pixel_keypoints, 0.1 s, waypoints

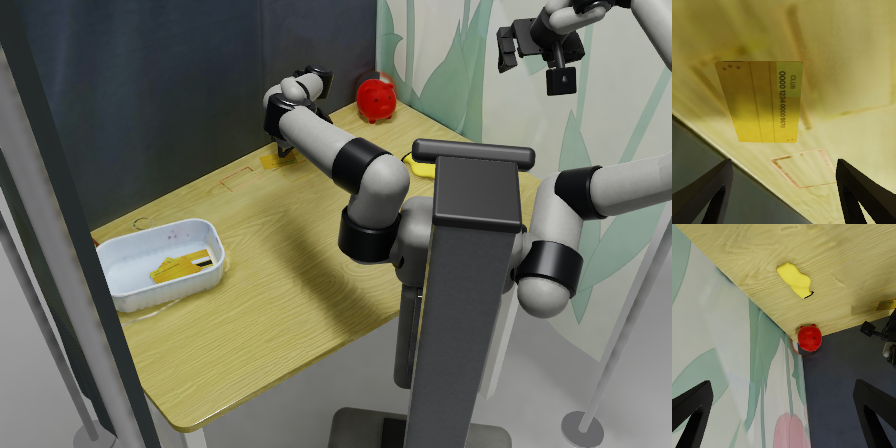R 332 -279 1189, -11 32 94, -98 13 -15, 89. L -139 -192 1664, -32 77 56, 32 64 -70, 65. Base. Camera 1031, 0 -74 -67

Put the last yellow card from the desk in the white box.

R717202500718259500660266500 L458324502449403501439371504 B500500500
